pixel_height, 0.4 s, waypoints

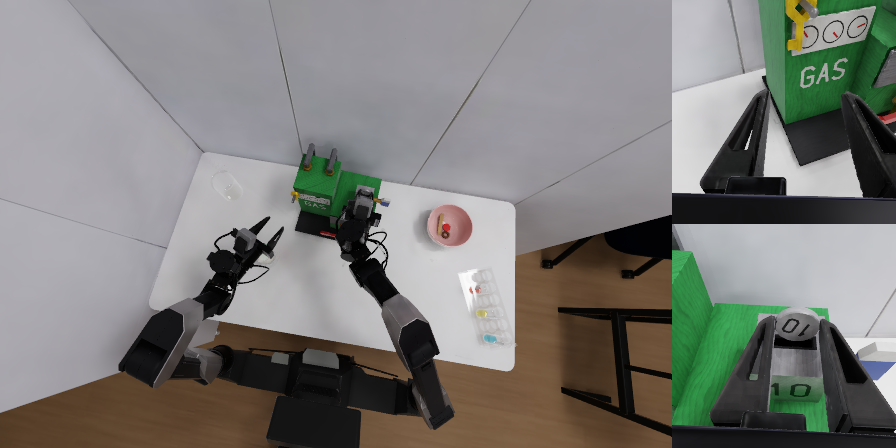R 83 733 294, 23 21 95, 97 0 -24, 27. L -179 763 215, 56 16 81, 82 0 -57, 49. Camera 952, 0 96 27, 100 0 0

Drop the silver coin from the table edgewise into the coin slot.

R365197209500500500488 L274225189500500500501
